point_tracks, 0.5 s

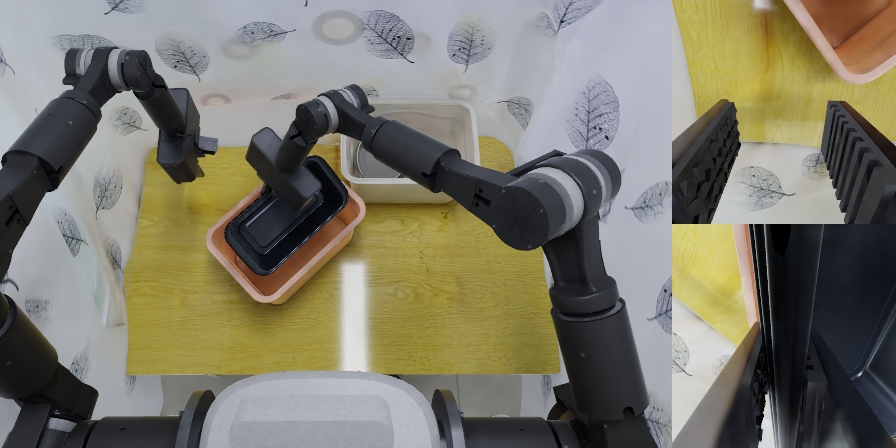R -133 -62 973, -34 32 88, 68 74 -1, 12. L -269 -118 948, 2 34 94, 4 94 -34, 36. Camera 1182, -2 -34 -94
0: (284.3, 167.1, 0.867)
1: (264.1, 186.8, 0.973)
2: (274.8, 198.5, 0.973)
10: (177.0, 131.2, 0.835)
11: (196.4, 176.4, 0.938)
12: (198.0, 150.6, 0.957)

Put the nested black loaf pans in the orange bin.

0: (289.4, 187.6, 0.941)
1: (271.1, 204.3, 1.047)
2: (277.4, 211.3, 1.047)
10: (177.0, 131.1, 0.835)
11: (196.4, 176.4, 0.938)
12: (198.0, 150.5, 0.957)
